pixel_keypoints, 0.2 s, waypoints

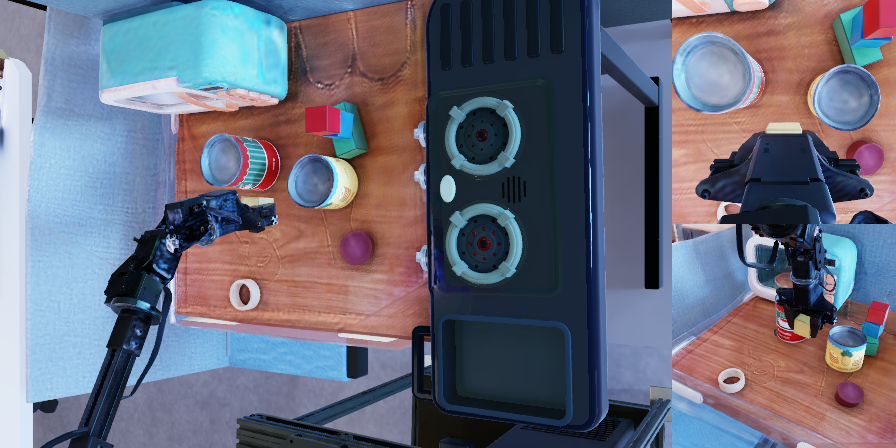R -97 -14 858, 51 -22 83, 86 6 -51, 29. Camera 755, -53 0 -85

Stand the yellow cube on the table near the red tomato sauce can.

R345544525399505520425508524
